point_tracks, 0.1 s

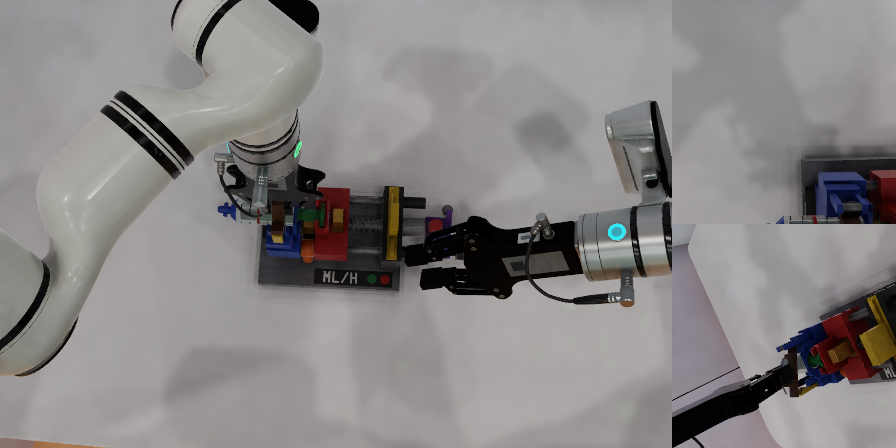R 82 38 765, -88 14 45, 43 62 65, 29. L -55 -21 833, 0 29 96, 100 6 -2, 12. Camera 917, 0 -25 -97
0: (562.2, 249.7, 0.710)
1: (417.9, 250.3, 0.749)
2: (437.7, 282.3, 0.781)
10: (269.3, 157.3, 0.718)
11: (295.3, 203.2, 0.832)
12: (262.9, 201.1, 0.833)

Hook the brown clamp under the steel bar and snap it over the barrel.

0: (562.2, 249.6, 0.711)
1: (417.7, 249.8, 0.749)
2: (437.6, 282.3, 0.781)
10: (269.7, 156.3, 0.719)
11: (289.6, 202.0, 0.833)
12: (269.2, 200.7, 0.834)
